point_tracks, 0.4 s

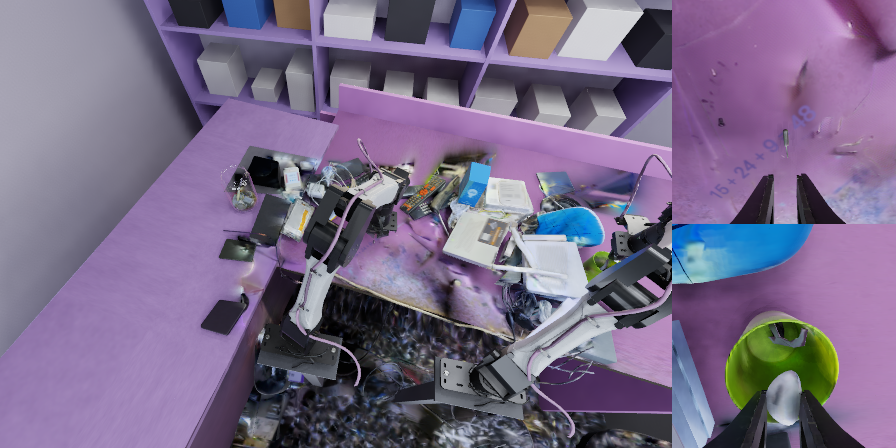R 761 88 802, 18 40 90, 95 15 -26, 16. L 124 34 927, -1 54 84, 99 10 -5, 11. Camera 831, 0 -53 -85
0: (651.4, 241.1, 0.694)
1: (609.3, 255.5, 0.807)
2: (625.2, 257.9, 0.797)
10: (381.1, 212.8, 0.826)
11: (380.6, 235.3, 0.926)
12: (370.6, 234.3, 0.927)

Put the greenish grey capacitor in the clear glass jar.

0: (645.7, 244.6, 0.712)
1: (608.5, 259.0, 0.822)
2: (617.2, 260.3, 0.817)
10: (379.6, 219.5, 0.855)
11: (379.1, 240.6, 0.955)
12: (369.8, 239.7, 0.956)
